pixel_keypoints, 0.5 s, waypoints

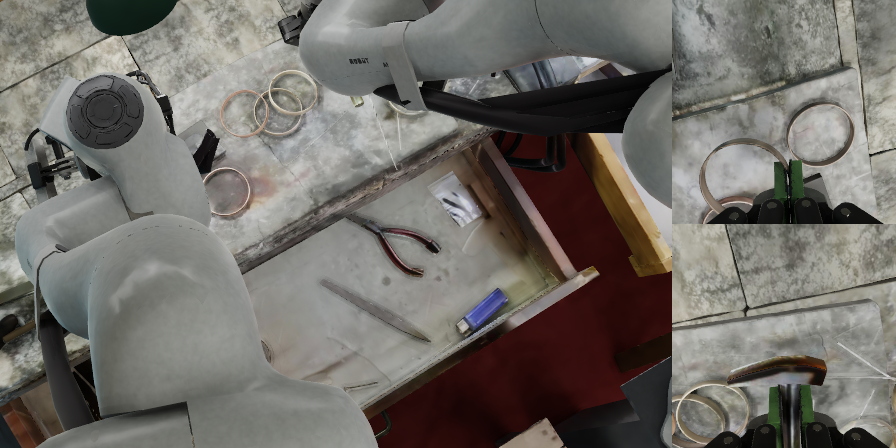R -2 -227 1315, 1 23 97, 94 -35 7, 14. L -228 -69 1268, -8 9 99, -33 -94 6, 4. Camera 1275, 0 -23 -97

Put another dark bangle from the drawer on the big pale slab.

R498178525492242523506235522 L311414530318422527323444528
